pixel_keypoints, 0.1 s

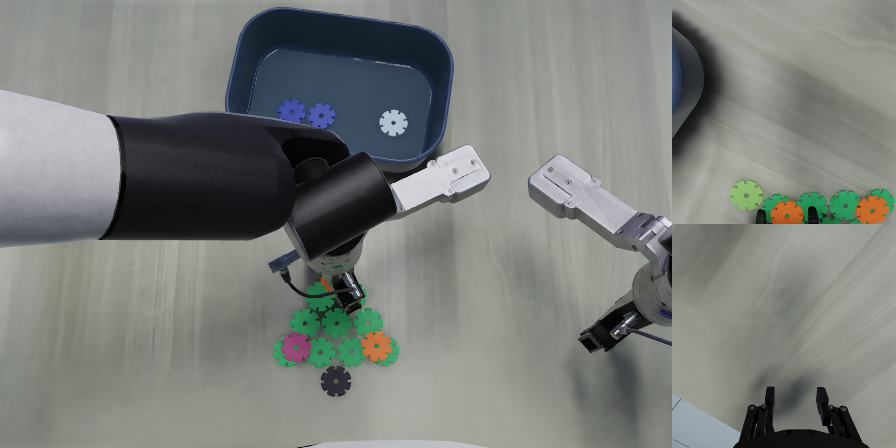R 274 96 783, 0 28 96, 77 -62 18, 43. L -3 58 860, 1 28 96, 49 83 -25, 43. Camera 858, -1 -28 -96

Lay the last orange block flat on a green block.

R819609500749675500797611501 L495536489512617489482538491
